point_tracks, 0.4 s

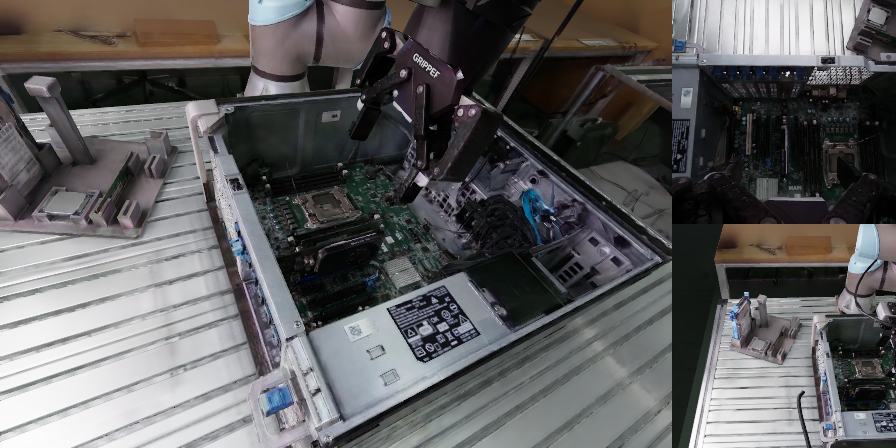R 41 -56 328, -38 67 63, -42 -74 53, 90. Camera 412, 15 -65 -74
0: (448.6, 47.5, 0.253)
1: (406.0, 207.2, 0.299)
2: (352.6, 136.0, 0.358)

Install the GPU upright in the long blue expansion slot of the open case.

0: (458.0, 22.3, 0.240)
1: (412.2, 193.3, 0.286)
2: (355.8, 122.0, 0.345)
